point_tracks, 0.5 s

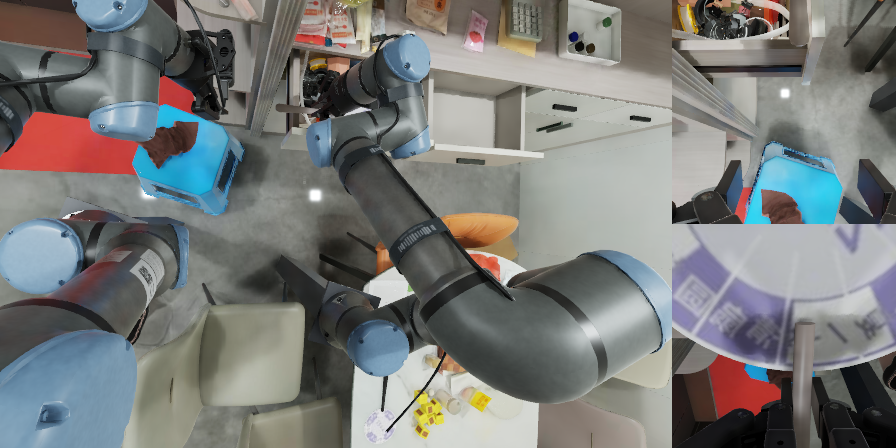R -46 -275 802, -55 0 84, 2 100 2, 15. L -239 -278 702, 13 -2 99, -1 100 2, 77. Camera 848, 30 2 -95
0: (345.4, 94.3, 0.702)
1: (316.9, 103.0, 0.802)
2: (317.2, 117.6, 0.802)
10: (191.7, 67.9, 0.583)
11: (223.4, 116.2, 0.704)
12: (223.3, 69.8, 0.701)

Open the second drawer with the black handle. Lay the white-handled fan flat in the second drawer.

0: (404.1, 97.5, 0.734)
1: (369.1, 110.3, 0.833)
2: (369.8, 118.3, 0.833)
10: (180.1, 63.9, 0.568)
11: (214.4, 116.4, 0.688)
12: (214.3, 64.0, 0.686)
